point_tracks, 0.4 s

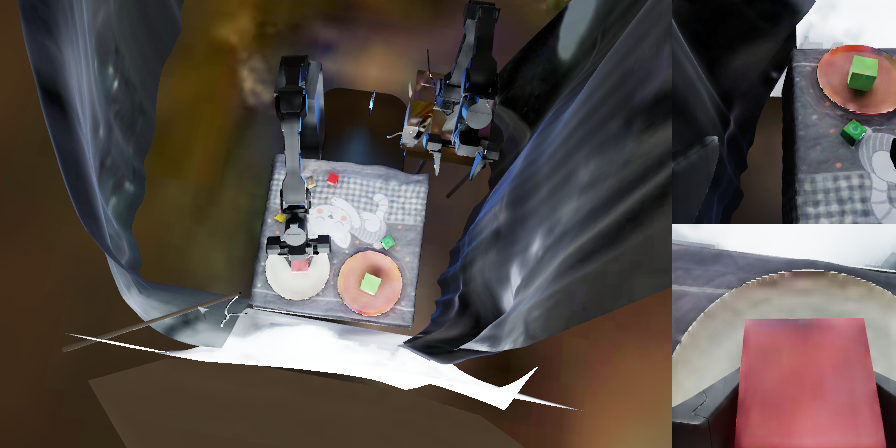R -106 119 1369, 2 83 56, -100 3 0, 45. L 306 -131 1186, -12 88 45, -99 -15 3, 85. Camera 1439, 0 -19 -98
0: (297.9, 230.9, 1.301)
1: (311.3, 263.5, 1.369)
2: (289.7, 264.0, 1.369)
10: (466.1, 128.0, 1.132)
11: (434.3, 170.3, 1.188)
12: (474.6, 176.4, 1.184)

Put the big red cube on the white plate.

0: (293.6, 235.2, 1.305)
1: (304.3, 267.7, 1.372)
2: (288.2, 267.9, 1.372)
10: (466.1, 128.0, 1.132)
11: (434.2, 170.4, 1.188)
12: (474.8, 176.5, 1.185)
